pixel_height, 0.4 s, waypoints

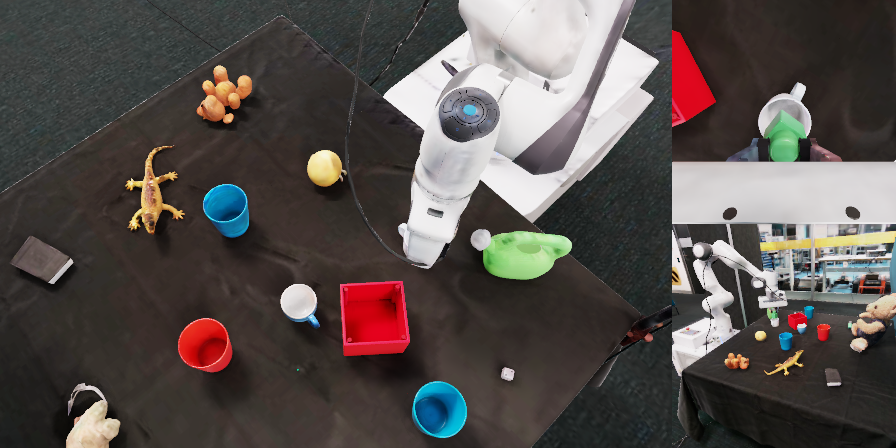R 152 735 374, 0 100 0, 31 0 95, 24. Camera 851, 0 89 45, 100 0 0

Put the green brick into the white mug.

R426228097501500500494
